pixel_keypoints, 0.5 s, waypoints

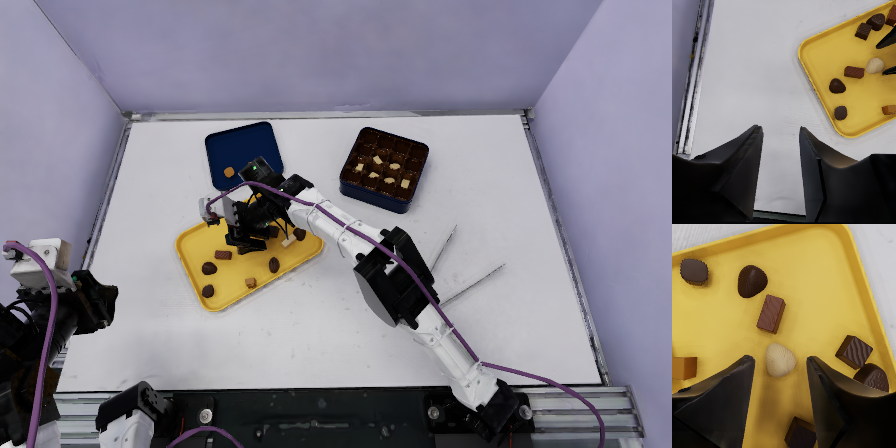R -220 37 826, -76 45 47, -26 -87 41, 45. L -395 111 611, -8 -52 85, 99 -9 3, 30. Camera 803, -1 -44 -90

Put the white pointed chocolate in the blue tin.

R441495529408551525404510528 L227684500284596501251601501
